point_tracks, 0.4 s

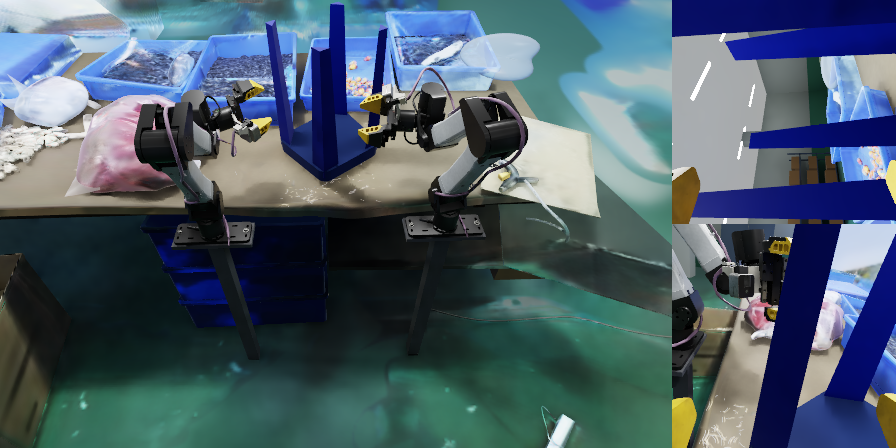R 73 -280 1093, -100 -6 5, 8 -85 52, 93. L -195 -319 1107, 90 -38 21, 7 61 79, 94. Camera 1520, -1 -69 -72
0: (408.7, 121.0, 1.087)
1: (362.4, 134.4, 1.063)
2: (364.3, 103.9, 1.122)
10: (220.7, 120.2, 1.081)
11: (267.9, 122.7, 1.152)
12: (258.8, 87.1, 1.061)

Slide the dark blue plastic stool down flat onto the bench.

0: (408.1, 125.3, 1.097)
1: (362.4, 138.1, 1.070)
2: (363.8, 112.7, 1.145)
10: (220.8, 120.3, 1.082)
11: (267.9, 122.8, 1.152)
12: (258.8, 87.2, 1.061)
